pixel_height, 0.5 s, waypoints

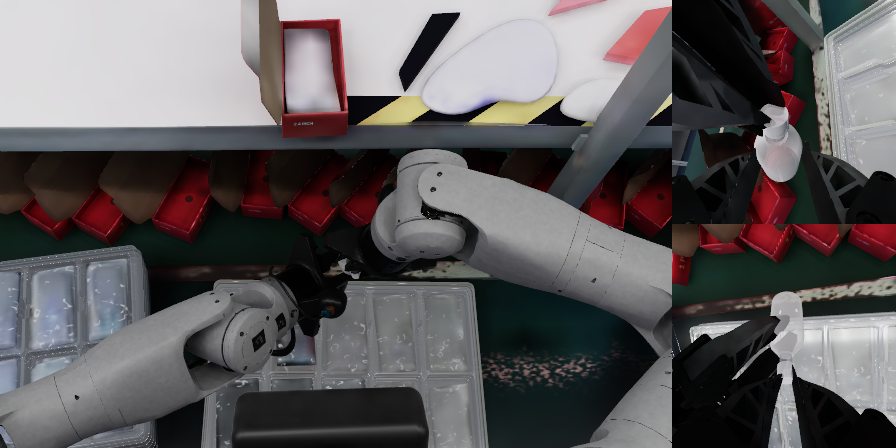R 64 921 361, -25 97 7, 96 26 -8, 13. L 53 965 392, 60 54 59, 7 70 -71, 33. Camera 1117, 3 90 43, 100 -4 0

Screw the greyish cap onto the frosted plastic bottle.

R357270190500500500487 L348262152500500500467
